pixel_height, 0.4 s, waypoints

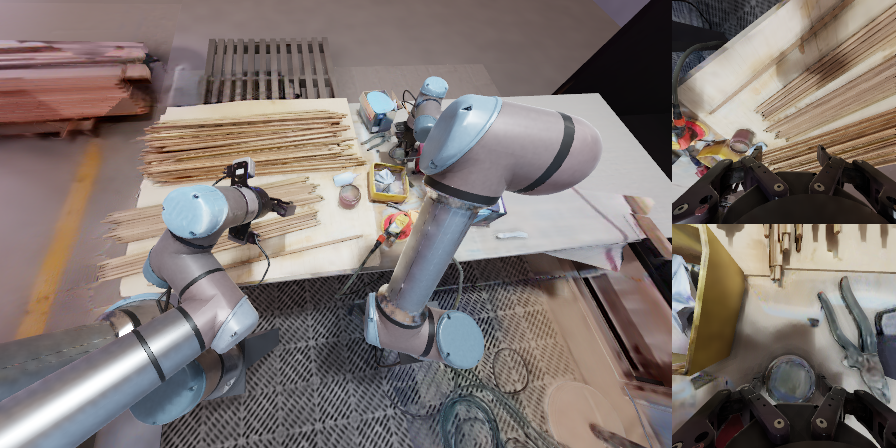R 329 746 636, 0 100 0, -16 0 99, 86. L -135 555 299, 19 82 53, -94 -1 35, 87. Camera 751, 6 92 38, 100 -6 0

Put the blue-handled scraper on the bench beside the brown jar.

R405150039500500500501 L276199197500500500501
